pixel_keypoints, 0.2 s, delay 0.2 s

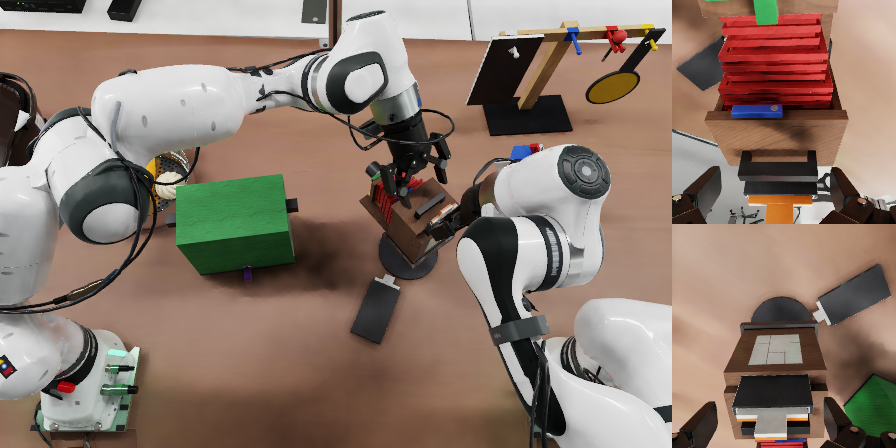R 221 -12 893, -18 14 97, -80 56 -23, 89. L 179 -57 925, 36 78 51, 80 -54 25, 89. Camera 1105, 1 -42 -91

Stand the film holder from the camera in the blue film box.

R626445515630461510586509506 L572380500610435501567480499
